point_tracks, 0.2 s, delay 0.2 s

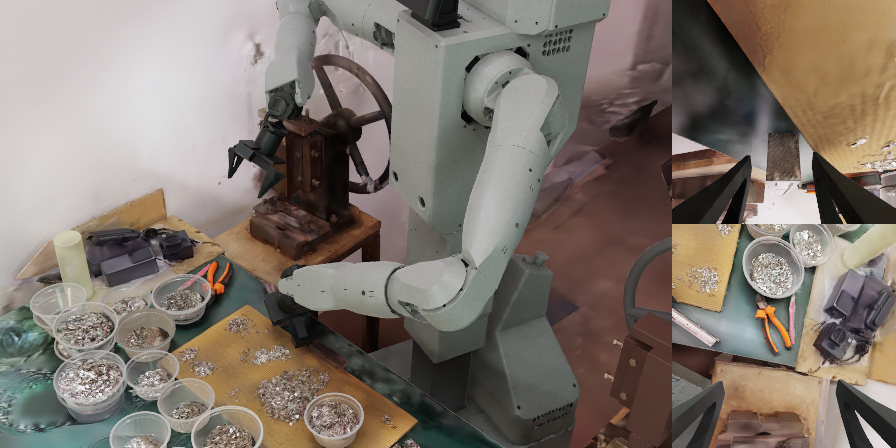R -212 -95 1978, -47 85 26, -80 -53 27, 87. L -125 214 1963, -22 42 88, -91 24 -34, 47. Camera 1317, 0 -82 -57
0: (268.9, 139.7, 1.947)
1: (264.0, 195.6, 1.963)
2: (228.8, 172.2, 1.992)
10: (291.8, 297.6, 1.857)
11: (269.5, 319.0, 1.951)
12: (295.9, 311.2, 1.974)

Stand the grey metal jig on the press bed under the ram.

0: (269.6, 140.4, 1.948)
1: (264.7, 196.4, 1.964)
2: (229.4, 172.9, 1.994)
10: (291.6, 297.1, 1.857)
11: (279.0, 315.7, 1.960)
12: (286.9, 313.4, 1.967)
